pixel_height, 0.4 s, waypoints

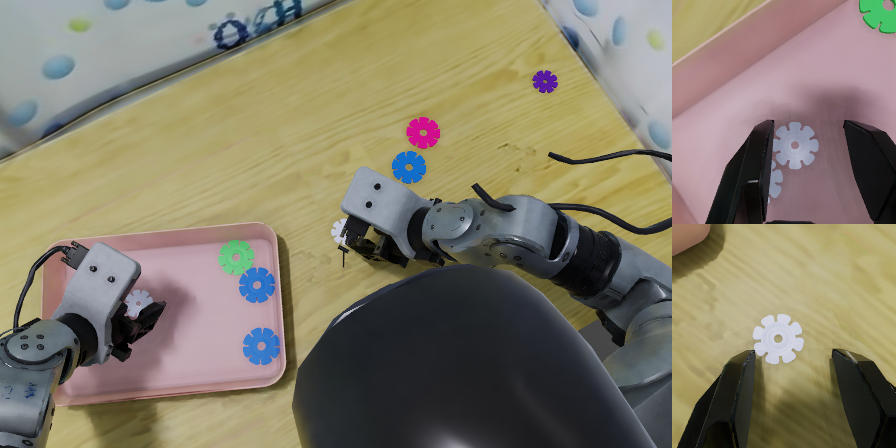R 31 690 196, -57 78 27, 44 1 90, 41. L -214 684 112, 30 82 49, 86 -1 -51, 41. Camera 713, 0 96 28, 100 0 0

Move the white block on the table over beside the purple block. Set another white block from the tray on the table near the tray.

R355231020500497501499 L133302025499499503501
